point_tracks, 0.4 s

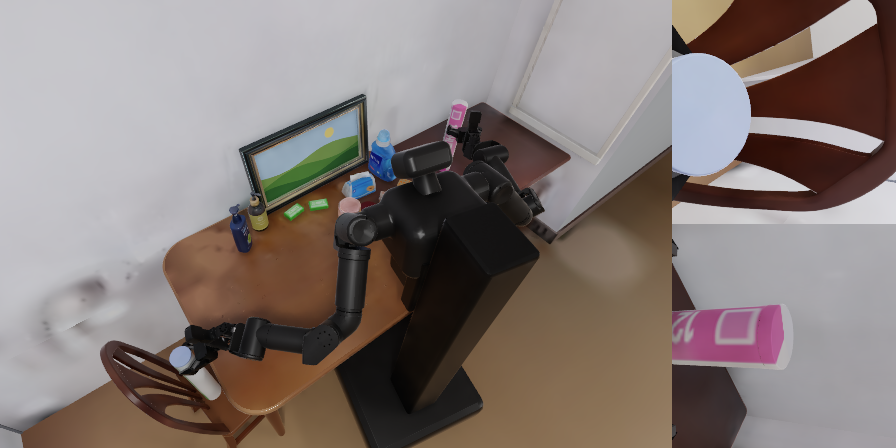R 566 -440 1758, 4 -60 80, 100 3 -2, 107. L -503 453 1276, -83 53 17, -35 -73 59, 65. Camera 1359, 0 -62 -78
0: (467.8, 137.6, 1.662)
1: (447.4, 125.9, 1.759)
2: (475.7, 126.6, 1.756)
10: (211.0, 345.1, 1.256)
11: (180.9, 350.6, 1.301)
12: (183.9, 375.1, 1.251)

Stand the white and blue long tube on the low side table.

0: (467.8, 137.7, 1.662)
1: (447.4, 126.1, 1.760)
2: (475.7, 126.8, 1.756)
10: (209.6, 344.2, 1.244)
11: (179.9, 355.5, 1.276)
12: (181.4, 368.4, 1.250)
